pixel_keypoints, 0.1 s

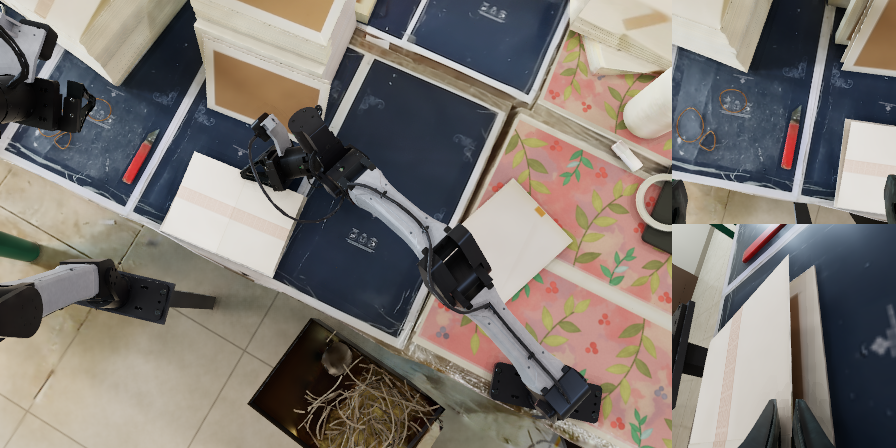R -171 -101 1060, -91 13 39, 27 -52 81, 9. L -407 -189 792, 10 -29 95, 97 23 -4, 98. Camera 1062, 0 -17 -99

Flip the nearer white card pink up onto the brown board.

R468403503412423506417415501 L165316500261320500183293500
